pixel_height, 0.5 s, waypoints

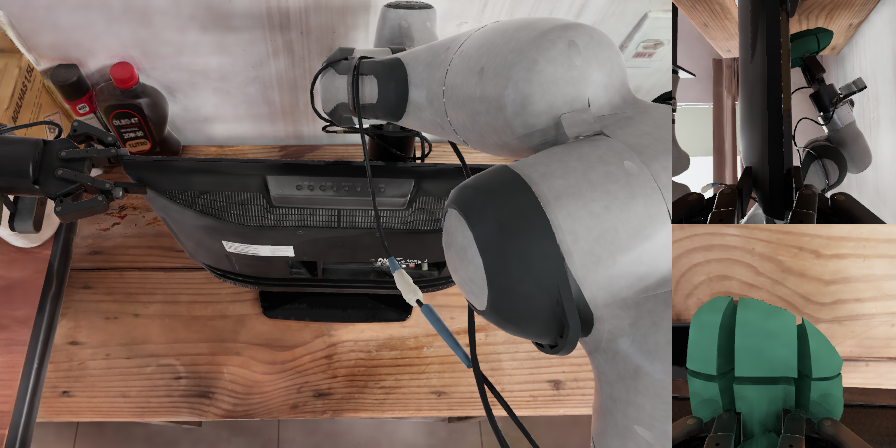R 85 838 392, -4 90 -44, 100 3 -2, 30. L -258 596 327, 98 20 2, -2 -3 100, 37. Camera 975, 0 92 40, 100 0 0

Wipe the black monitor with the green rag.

R314208137499500509470 L139175379500500500464
